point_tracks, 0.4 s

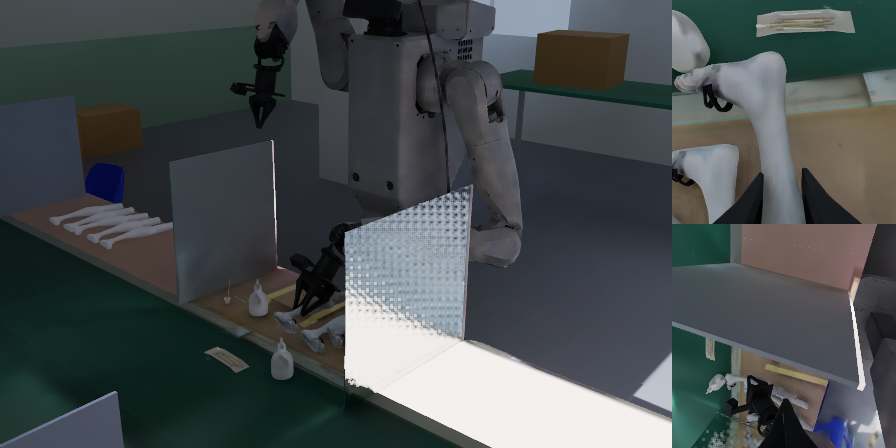R -209 -273 2004, -15 98 11, 55 0 84, 0. L -86 209 1790, -53 81 -25, -68 -22 70, 23. Camera 868, 0 -94 -34
0: (265.7, 79.9, 1.991)
1: (257.0, 123.7, 1.996)
2: (261.7, 124.4, 2.012)
10: (326.6, 268.8, 1.820)
11: (295.0, 307.0, 1.805)
12: (306.3, 312.3, 1.775)

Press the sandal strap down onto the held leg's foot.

0: (268.2, 81.5, 1.970)
1: (260.9, 126.0, 1.976)
2: (265.3, 126.5, 1.993)
10: (329.7, 266.1, 1.824)
11: (299.3, 304.1, 1.802)
12: (304.2, 306.6, 1.787)
